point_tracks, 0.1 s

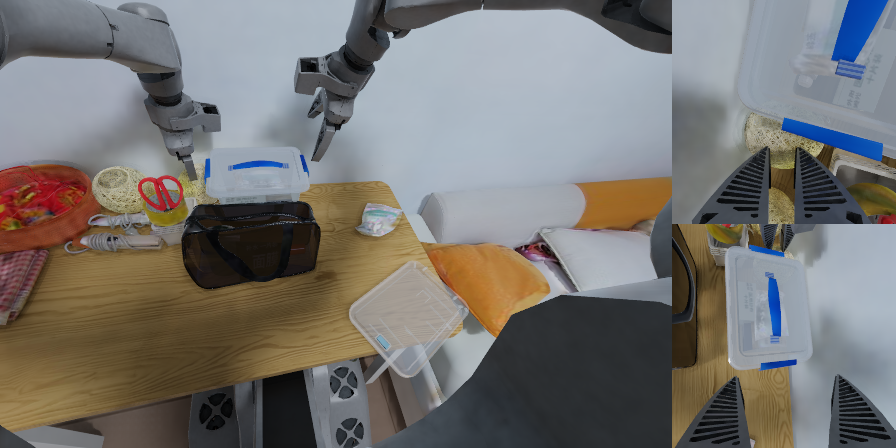R -57 -225 697, -39 31 87, -11 -95 29, 119. L -404 -146 755, -26 47 84, 44 83 -33, 32. Base. Head -15 49. Camera 633, 13 -67 -73
0: (331.3, 104.0, 0.593)
1: (316.2, 160.2, 0.677)
2: (311.7, 114.0, 0.717)
10: (181.2, 139.8, 0.654)
11: (193.4, 178.7, 0.747)
12: (188.6, 164.4, 0.764)
base: (0.000, 0.000, 0.000)
head: (-0.259, 0.856)

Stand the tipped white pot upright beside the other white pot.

0: (331.3, 104.1, 0.593)
1: (316.2, 160.4, 0.677)
2: (311.7, 113.9, 0.718)
10: (181.4, 139.7, 0.655)
11: (193.7, 178.8, 0.747)
12: (188.8, 164.2, 0.765)
base: (0.000, 0.000, -0.001)
